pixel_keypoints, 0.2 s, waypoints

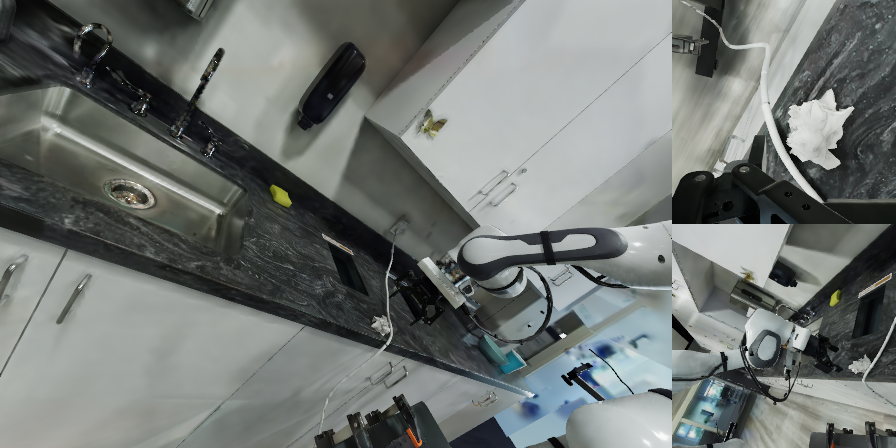R 187 257 742, -68 69 27, -55 -71 43, 88. Camera 362, 66 -70 -28

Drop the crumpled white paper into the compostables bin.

R591592520573653518550607525
